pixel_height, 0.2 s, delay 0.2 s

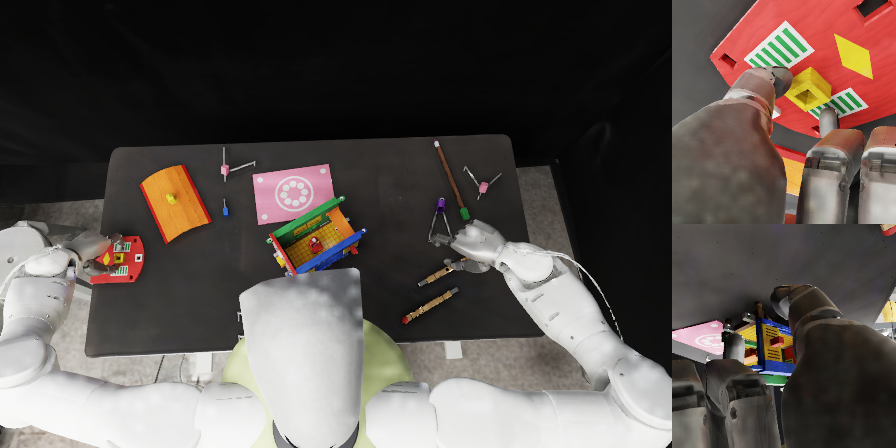R 276 1073 308, -34 93 15, 50 31 -80, 36, tips -43 -70 201, -39 -113 199, -20 -74 103, 1 -77 96, 20 -84 87. L -571 1191 324, 9 100 1, -5 0 100, 35, tips -47 71 200, -44 114 200, -20 74 102, 0 76 96, 18 82 86. Camera 1217, 1 94 33, 100 -1 0

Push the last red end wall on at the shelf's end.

R444252144500500500502t500500500i500500500m500500500 L118258018500500500499t500500500i500500500m500500500
